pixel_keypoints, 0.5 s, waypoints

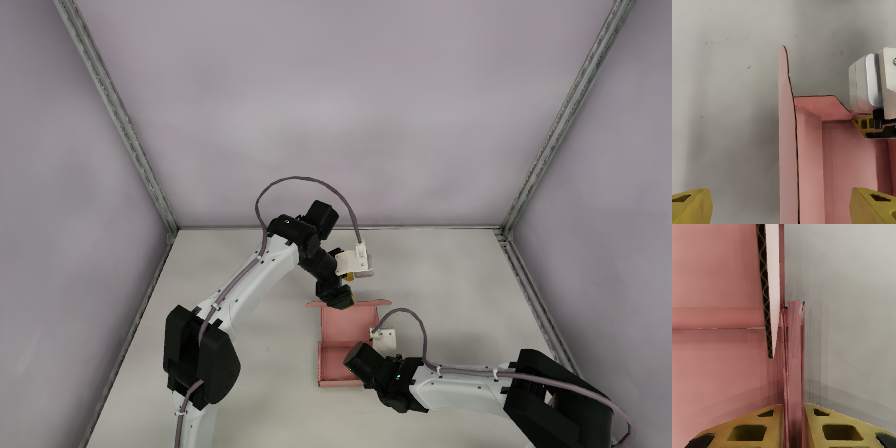R 106 339 831, -1 10 99, 100 -3 1, 6. L 32 150 775, 57 57 59, 2 70 -71, 57. Camera 861, 1 -70 -71

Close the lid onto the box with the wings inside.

R550730500534705500551704500 L485574491515638488513591496
